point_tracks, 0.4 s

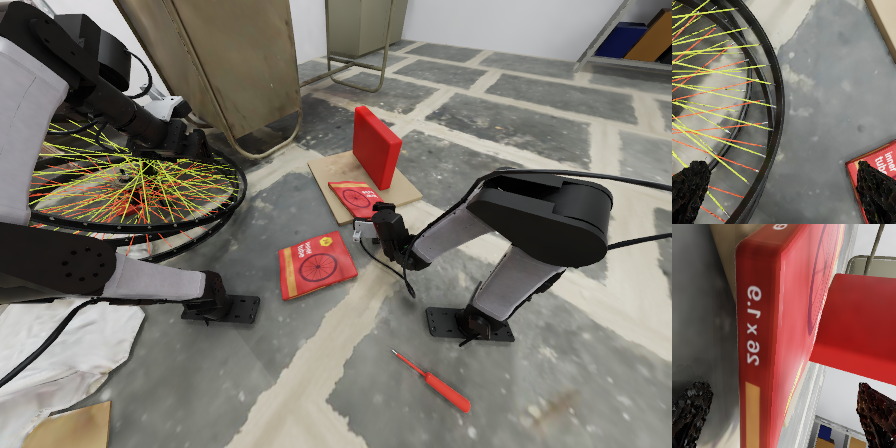R 149 -29 659, -3 -50 86, -8 -86 -50, 94. L -347 -158 449, 4 17 98, 100 5 -5, 94. Camera 569, -2 -60 -80
0: (387.6, 234.6, 0.556)
1: (378.0, 229.4, 0.688)
2: (379.2, 200.8, 0.631)
10: (135.9, 122.5, 0.331)
11: (213.7, 158.7, 0.446)
12: (168.0, 157.3, 0.452)

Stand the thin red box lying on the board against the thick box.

0: (385.1, 223.6, 0.569)
1: (375.1, 219.5, 0.701)
2: (377.7, 190.8, 0.640)
10: (135.8, 122.5, 0.331)
11: (213.7, 158.6, 0.446)
12: (168.0, 157.2, 0.452)
